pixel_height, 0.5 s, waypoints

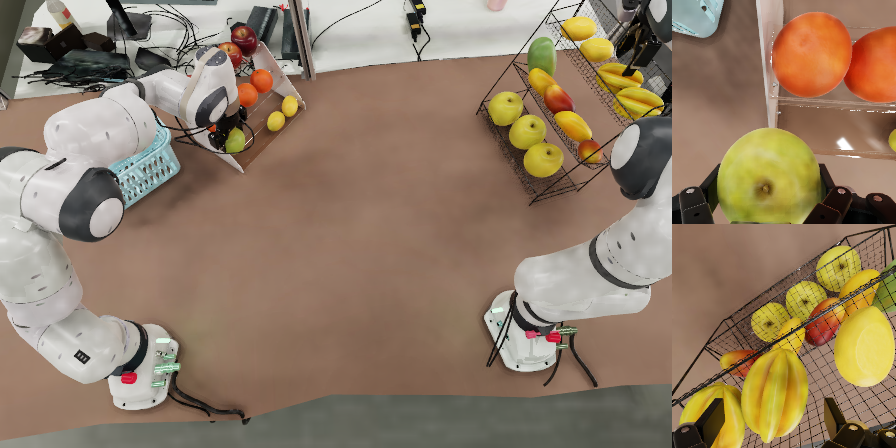R 693 718 737, 8 99 -7, 25 5 97, 84. L -343 993 716, -14 99 5, 55 4 84, 79. Camera 1158, -2 92 40, 100 2 0

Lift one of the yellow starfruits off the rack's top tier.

R626062441500500500499 L243137117506501504460
